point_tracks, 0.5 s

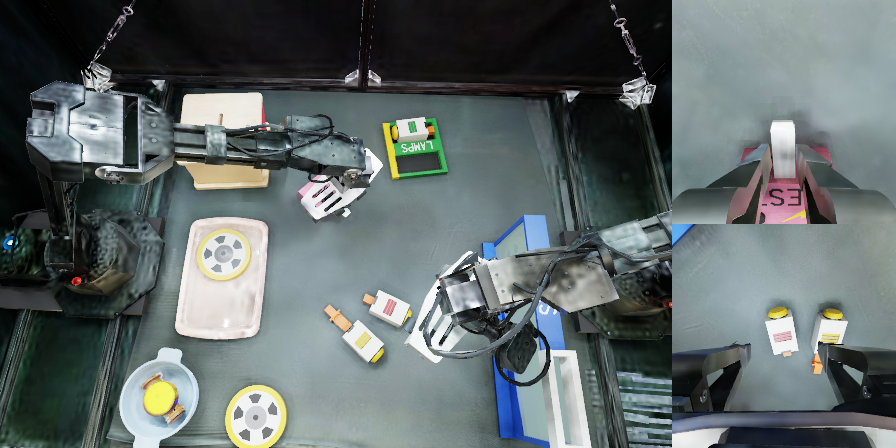R 133 132 639, -11 33 94, -61 72 -32, 57. L 7 -36 806, -8 23 97, -75 63 -21, 16. Camera 784, -1 -36 -93
0: (454.0, 298.3, 0.526)
1: (438.4, 291.9, 0.651)
2: (410.7, 332.4, 0.626)
10: (346.4, 184.8, 0.689)
11: (332.4, 210.7, 0.802)
12: (346.6, 199.0, 0.810)

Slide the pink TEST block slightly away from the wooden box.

0: (428.0, 297.2, 0.581)
1: (411.2, 286.2, 0.707)
2: (391.5, 328.2, 0.681)
10: (348.7, 195.0, 0.694)
11: (336.7, 216.2, 0.809)
12: (344.9, 210.1, 0.813)
